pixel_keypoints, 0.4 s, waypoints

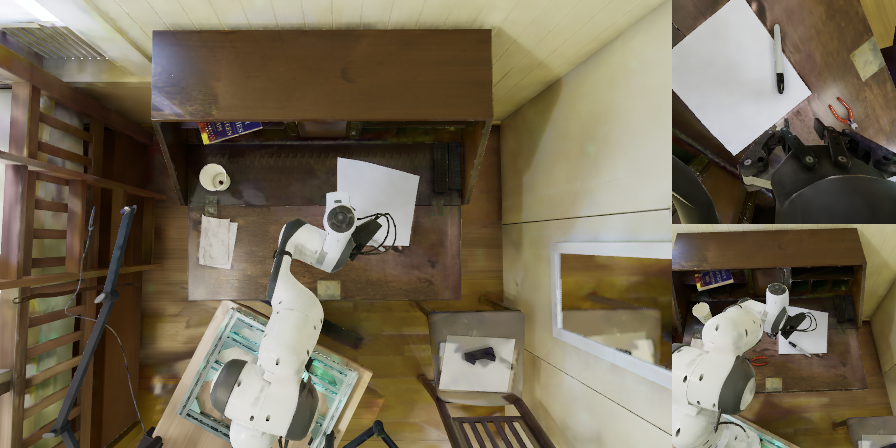R 5 7 1352, -2 5 100, -64 76 -5, 46. Camera 1458, 0 -4 -100

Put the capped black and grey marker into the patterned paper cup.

R524509550527501545517521547
